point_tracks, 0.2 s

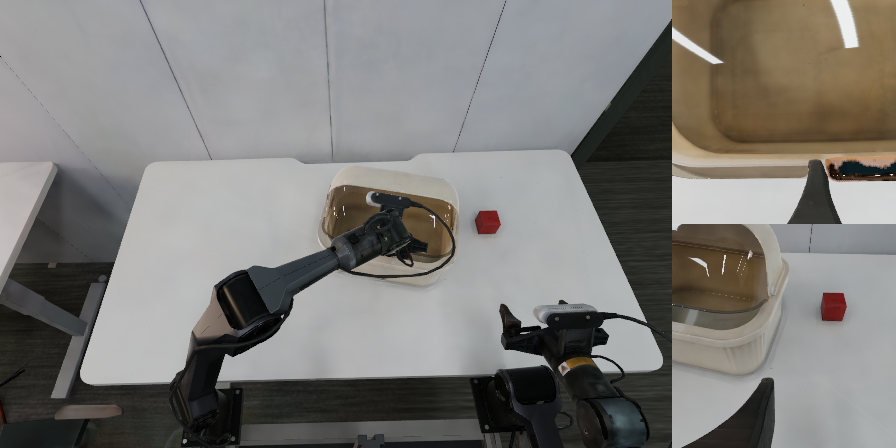R 361 157 697, -1 -46 89, 100 -6 -3, 99. L 111 45 857, 10 14 98, 98 16 -12, 52. Camera 959, -2 -53 -85
0: (570.2, 361.1, 0.590)
1: (501.0, 311.7, 0.699)
2: (567.2, 308.0, 0.696)
10: (387.5, 238.6, 0.739)
11: (401.7, 247.0, 0.852)
12: (369.9, 241.6, 0.861)

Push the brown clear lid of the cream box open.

0: (570.2, 361.1, 0.590)
1: (501.0, 311.7, 0.699)
2: (567.2, 308.0, 0.695)
10: (380.8, 250.8, 0.740)
11: (399.5, 255.7, 0.851)
12: (368.4, 250.0, 0.864)
